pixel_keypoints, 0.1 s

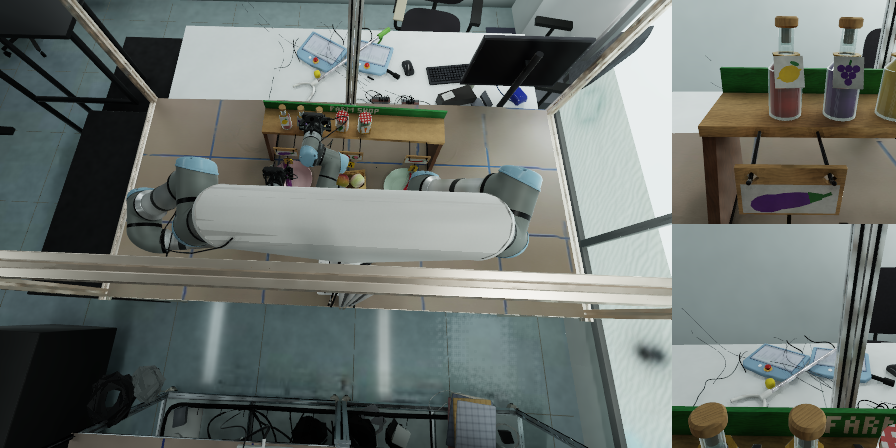R -85 -486 1357, 7 -75 66, 100 7 -3, 62. L -262 -289 1439, 6 -77 64, 100 6 -3, 62. Camera 1540, -1 -29 -96

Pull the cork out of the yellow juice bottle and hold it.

R478360503474338503489339503 L441436500455411500437410500
